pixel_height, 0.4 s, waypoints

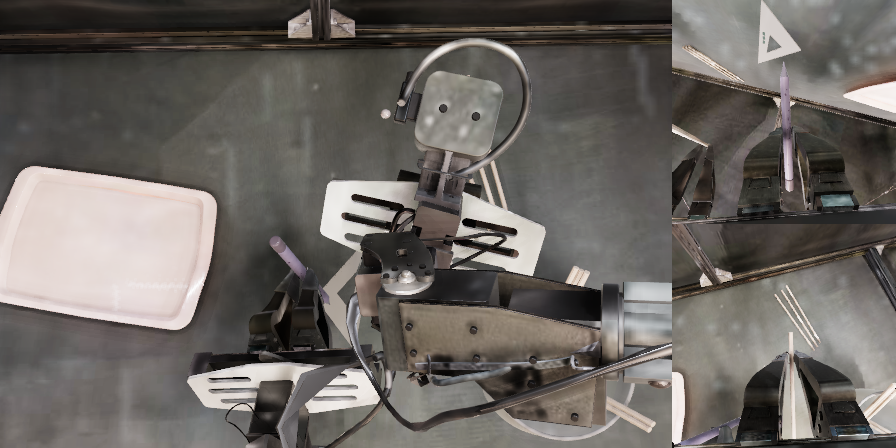R 83 542 195, 18 76 63, 97 -3 -25, 3. L -30 603 130, 11 50 86, -96 29 -4, 8. Camera 703, 0 96 29, 100 0 0

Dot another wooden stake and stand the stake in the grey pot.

R486192219525503496497 L306285107500501498492
